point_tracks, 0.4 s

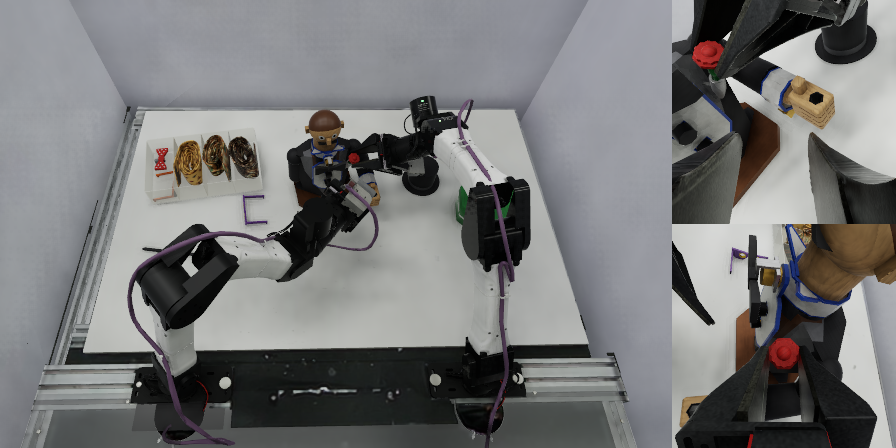R 52 -153 1023, -74 16 65, -9 -99 14, 25. L 38 -65 992, 55 -64 53, 77 64 -3, 49. Camera 962, 3 -50 -87
0: (401.1, 144.5, 0.945)
1: (359.2, 168.2, 1.020)
2: (357.3, 149.7, 1.026)
10: (322.8, 229.9, 0.929)
11: (364.3, 205.3, 0.991)
12: (341.0, 186.1, 0.993)

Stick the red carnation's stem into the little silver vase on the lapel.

0: (401.5, 144.3, 0.946)
1: (359.8, 170.6, 1.020)
2: (357.4, 146.9, 1.028)
10: (322.9, 230.0, 0.929)
11: (364.5, 205.4, 0.991)
12: (340.8, 186.0, 0.993)
